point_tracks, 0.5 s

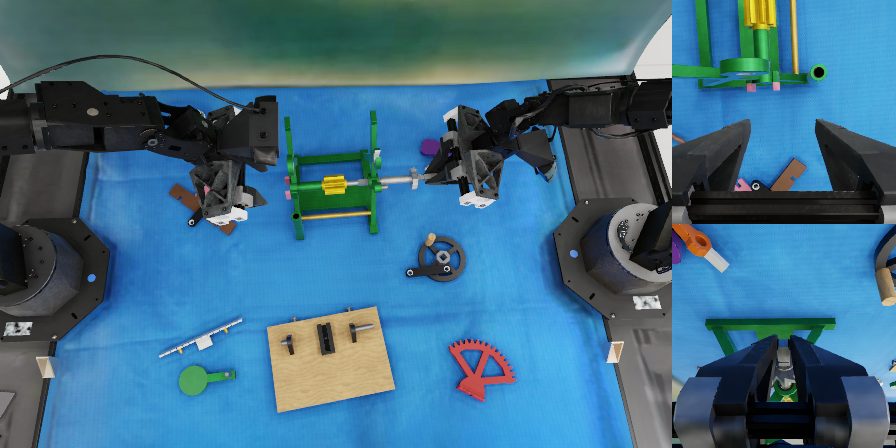R 161 -78 763, -49 35 80, 8 93 -36, 8. L -110 -59 684, 45 25 86, 4 95 -30, 48. Camera 771, 0 -36 -93
0: (490.2, 140.2, 0.667)
1: (433.4, 168.7, 0.768)
2: (436.1, 184.2, 0.758)
10: (203.7, 152.2, 0.582)
11: (260.7, 205.4, 0.674)
12: (261.0, 162.0, 0.695)

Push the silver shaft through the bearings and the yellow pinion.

0: (490.3, 140.1, 0.667)
1: (433.8, 170.8, 0.766)
2: (435.7, 181.8, 0.759)
10: (211.0, 145.8, 0.606)
11: (267.6, 199.4, 0.694)
12: (266.6, 158.3, 0.718)
